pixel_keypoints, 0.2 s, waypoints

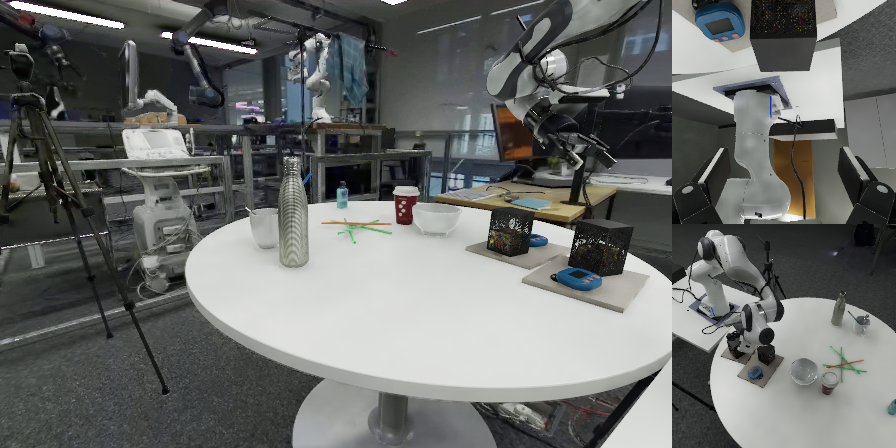R 574 -126 716, 19 76 -63, 97 -6 22, 87. Camera 300, 1 -97 -26

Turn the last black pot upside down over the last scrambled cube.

done
